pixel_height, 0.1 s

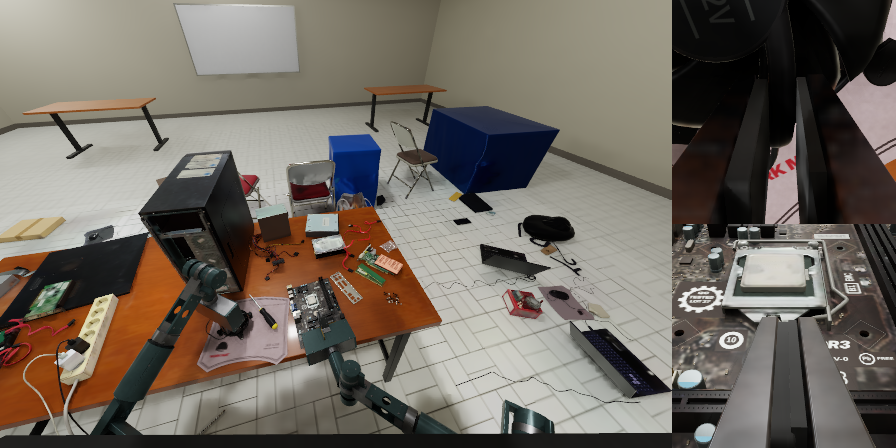R -63 759 421, -32 33 89, 94 1 34, 0. L -349 713 358, -1 100 -1, 91 0 -42, 6. Base. Camera 790, 0 63 78, 100 1 0

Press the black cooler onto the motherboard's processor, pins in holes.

L227326088500500500494 B500500500
